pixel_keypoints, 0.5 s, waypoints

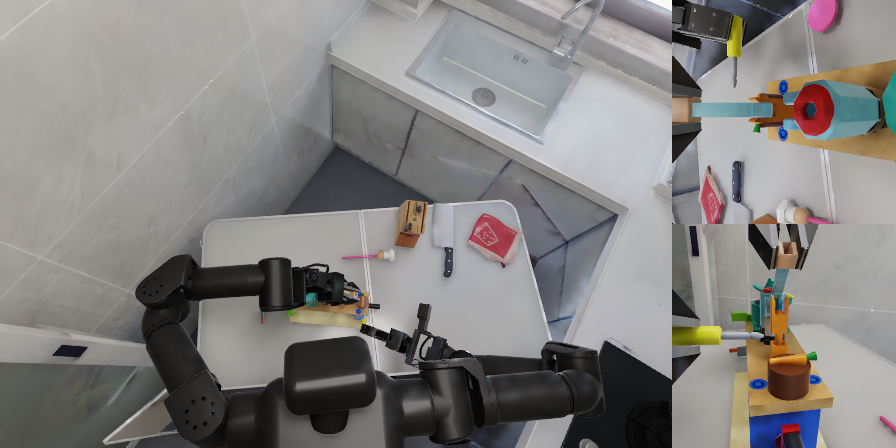R 91 315 1139, -87 -21 45, 34 40 85, 14. L 51 205 1113, 67 32 67, 8 -93 36, 19. Camera 1373, 0 -35 -93

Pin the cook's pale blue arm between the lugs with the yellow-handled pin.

R563675507523654503524656493 L489593500518599498517612502
